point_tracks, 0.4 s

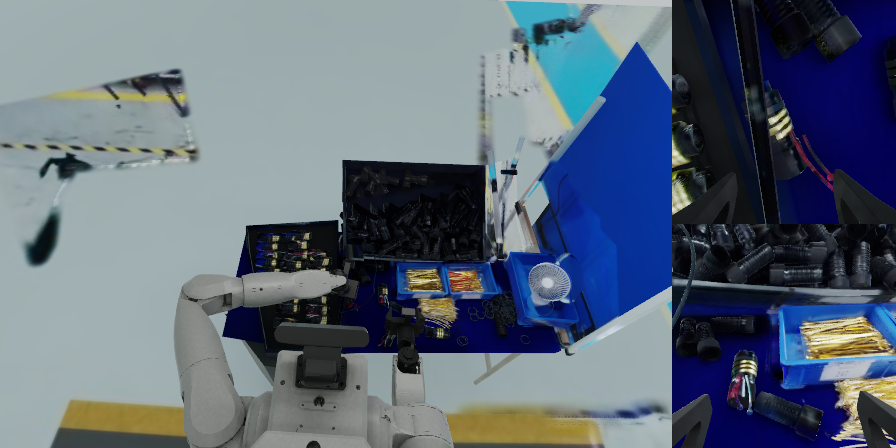R 245 313 1390, 8 -59 80, 100 6 -6, 89. L 41 260 1494, 18 31 93, 95 17 -24, 57. Camera 1488, 1 -56 -83
0: (405.8, 337.7, 1.293)
1: (388.5, 309.2, 1.393)
2: (418.8, 311.4, 1.387)
10: (341.5, 285.5, 1.382)
11: (356.2, 292.7, 1.484)
12: (337.1, 288.5, 1.503)

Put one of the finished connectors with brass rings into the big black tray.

10: (344.0, 287.8, 1.414)
11: (356.6, 296.7, 1.517)
12: (337.5, 292.3, 1.532)
